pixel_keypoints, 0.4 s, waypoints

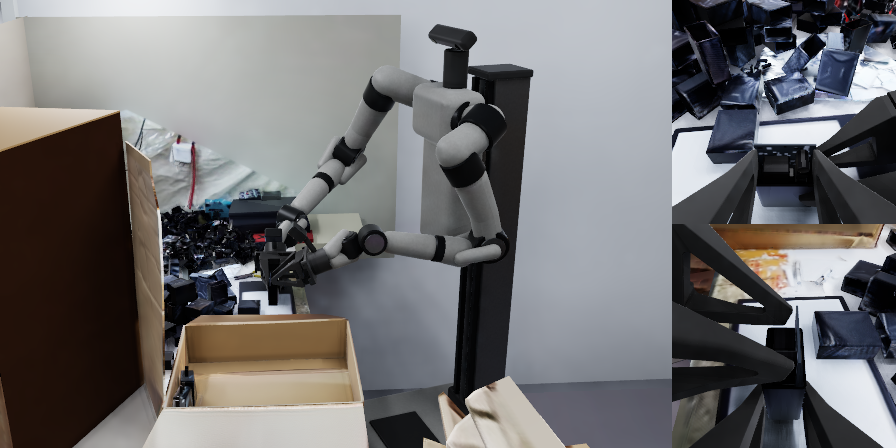R -151 152 1896, 3 67 -74, -100 1 -3, 23. L -142 127 1864, -93 35 11, -1 -33 94, 34. Camera 831, 0 -94 -34

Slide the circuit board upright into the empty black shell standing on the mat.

R440542500445593500432593500 L487556500442577498440587503
